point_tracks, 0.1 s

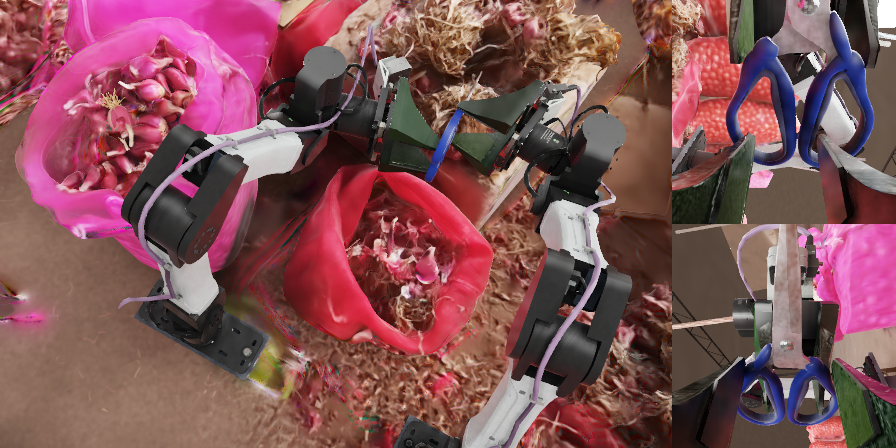R 184 -148 964, -80 -55 23, -8 48 87, 71. L 135 -100 944, 97 23 -1, 11 -49 -86, 49. Camera 1385, 0 -33 -94
0: (534.7, 166.1, 0.937)
1: (470.8, 102.0, 0.924)
2: (455.0, 140.8, 1.004)
10: (348.5, 134.6, 0.945)
11: (436.6, 139.1, 0.914)
12: (425.4, 167.6, 0.973)

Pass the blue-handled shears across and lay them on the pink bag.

0: (534.7, 166.1, 0.937)
1: (467.1, 111.2, 0.942)
2: (458.3, 132.7, 0.986)
10: (354.4, 131.1, 0.940)
11: (443.3, 134.1, 0.908)
12: (432.3, 162.4, 0.968)
